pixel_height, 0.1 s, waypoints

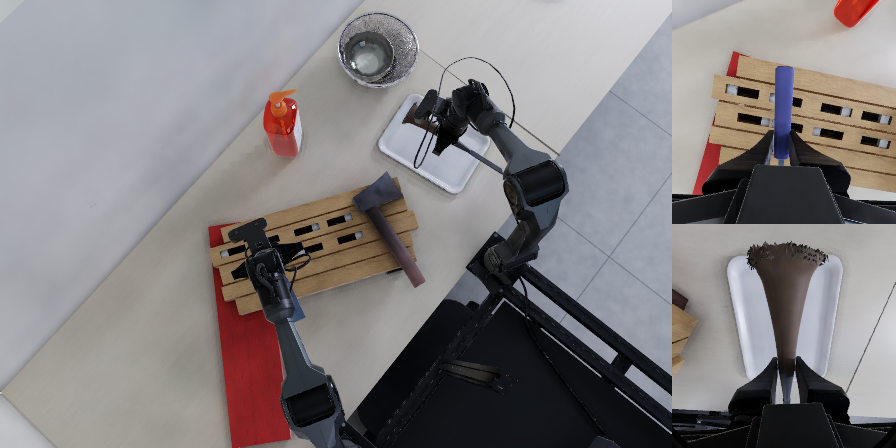R 279 1240 471, -1 100 1, 55 0 84, 25. L -154 1190 158, -10 97 23, 91 -1 43, 20. Camera 1340, 0 98 19, 100 0 0

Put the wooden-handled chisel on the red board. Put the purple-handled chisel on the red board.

R436145129500500499475 L251267144501499500480
